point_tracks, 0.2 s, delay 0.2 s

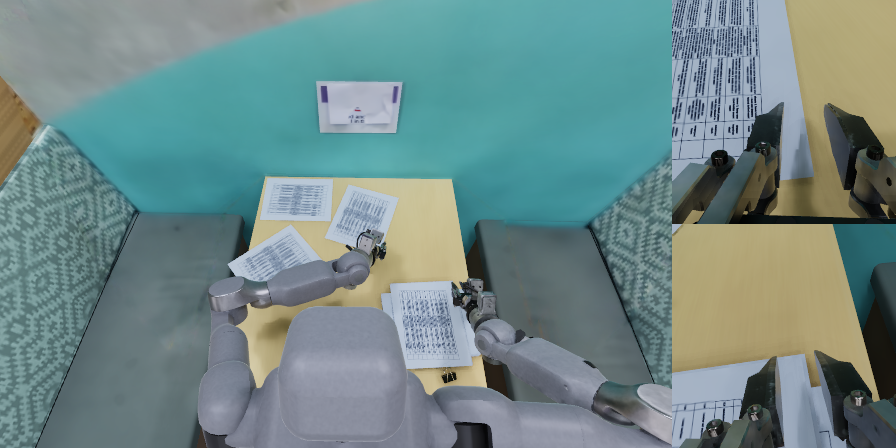R 396 197 1217, -3 -31 95, 100 -5 1, 25. L 162 63 1341, 38 -23 89, 88 38 -28, 26. Camera 1198, -2 -56 -83
0: (470.3, 302.9, 1.103)
1: (449.9, 284.4, 1.217)
2: (463.6, 283.6, 1.218)
10: (371.0, 251.5, 1.234)
11: (386.8, 244.1, 1.335)
12: (375.0, 239.0, 1.348)

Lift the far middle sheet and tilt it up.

0: (470.3, 303.2, 1.104)
1: (449.8, 284.7, 1.217)
2: (463.7, 284.0, 1.218)
10: (370.6, 253.5, 1.248)
11: (386.2, 246.1, 1.349)
12: (374.5, 241.1, 1.361)
